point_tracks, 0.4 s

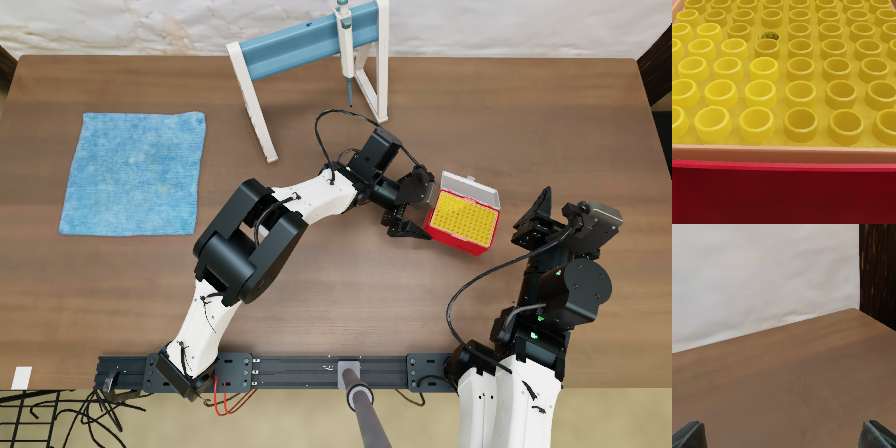R 363 -35 589, 41 -83 37, 91 42 -6, 57. L 193 -12 744, 87 44 23, -35 87 -35, 81. Camera 788, 1 -30 -95
0: (548.3, 268.2, 0.545)
1: (540.4, 192.2, 0.592)
2: (586.0, 212.1, 0.587)
10: (381.7, 190.8, 0.716)
11: (424.9, 240.4, 0.727)
12: (437.9, 196.9, 0.762)

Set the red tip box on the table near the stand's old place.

0: (544.6, 269.8, 0.556)
1: (534.8, 197.3, 0.610)
2: (581.5, 216.2, 0.600)
10: (413.5, 181.1, 0.736)
11: (460.6, 213.3, 0.763)
12: (463.1, 187.3, 0.782)
